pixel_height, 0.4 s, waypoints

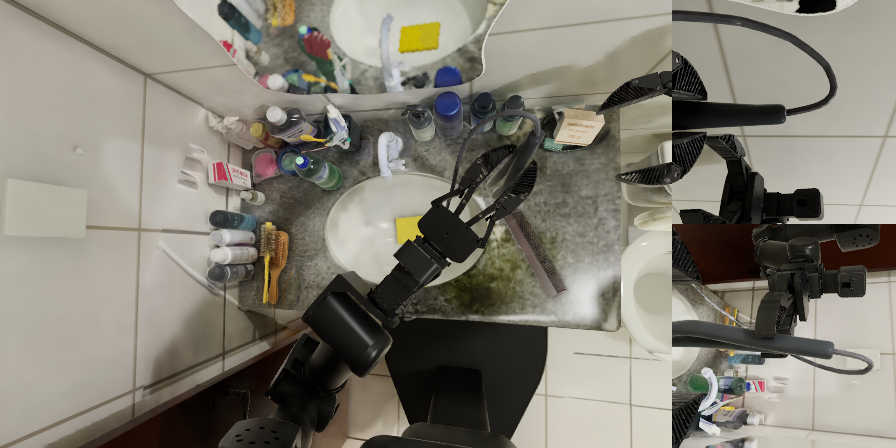R 185 621 134, -96 18 -22, -22 0 98, 84. L 71 591 112, 69 0 73, 73 0 -69, 25. Camera 982, -29 95 5, 96 29 0

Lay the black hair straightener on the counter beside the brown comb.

R608145361500500500499 L516161389500500500475
